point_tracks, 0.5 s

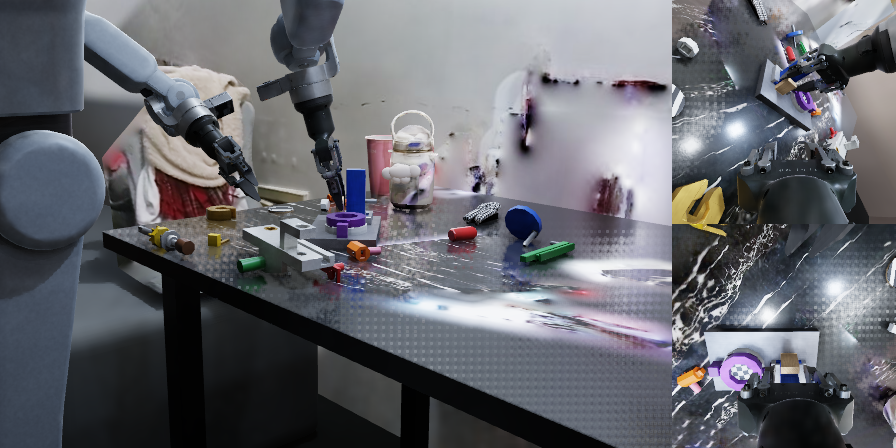R 8 -39 1334, 25 95 20, 10 -23 97, 42. L -146 -63 1359, 61 63 -48, -1 -59 -81, 43. Camera 304, 0 -98 -22
0: (323.1, 137.3, 1.310)
1: (338.5, 205.7, 1.304)
2: (342.0, 198.8, 1.364)
10: (220.7, 150.8, 1.416)
11: (254.2, 178.3, 1.334)
12: (257.6, 199.9, 1.384)

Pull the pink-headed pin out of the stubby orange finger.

0: (318.3, 116.6, 1.302)
1: (333.8, 185.3, 1.296)
2: (337.3, 179.2, 1.356)
10: (232.1, 144.7, 1.368)
11: (270.1, 182.8, 1.309)
12: (271.2, 189.2, 1.326)
